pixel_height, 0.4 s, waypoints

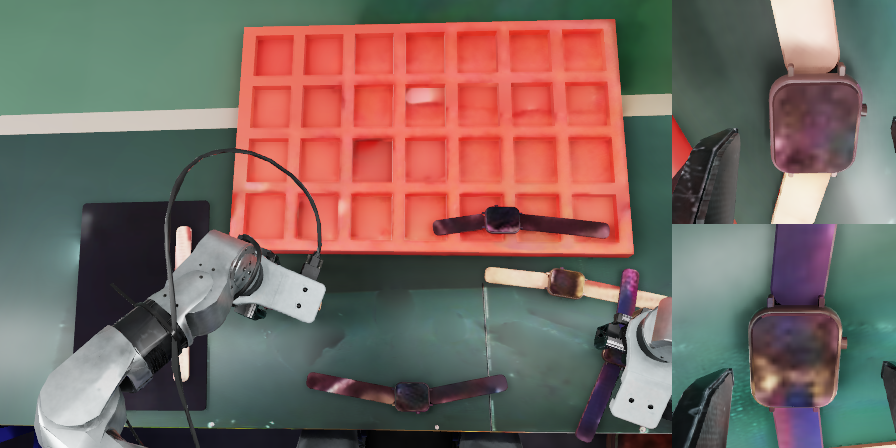R 273 812 37, -3 100 -6, -94 -1 34, 50. L -163 811 112, 7 100 -4, -36 -1 -93, 49. Camera 845, -9 97 24, 100 9 0

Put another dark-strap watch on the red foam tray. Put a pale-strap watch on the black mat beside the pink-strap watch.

R621348017499500500501 L266291018500501501501
